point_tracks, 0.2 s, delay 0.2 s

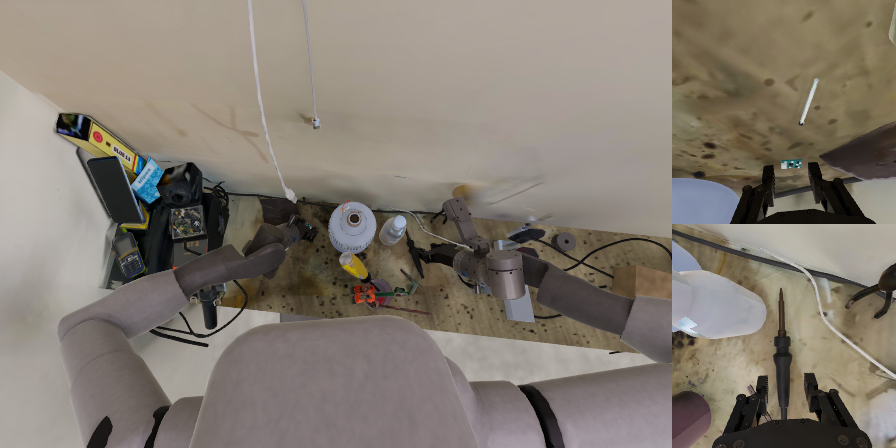R 233 64 853, -30 -11 95, 93 -25 27, 34. L -79 6 938, 26 -14 96, -82 -55 14, 32. Camera 924, 0 -25 -97
0: (458.0, 259.0, 0.739)
1: (418.4, 252.0, 0.846)
2: (436.5, 246.4, 0.860)
10: (291.3, 233.5, 0.823)
11: (300.3, 221.1, 0.942)
12: (315.4, 231.3, 0.934)

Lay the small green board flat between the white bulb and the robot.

0: (458.0, 258.9, 0.739)
1: (418.3, 252.0, 0.846)
2: (436.5, 246.3, 0.860)
10: (291.5, 234.3, 0.828)
11: (305.2, 225.1, 0.944)
12: (310.9, 229.1, 0.941)
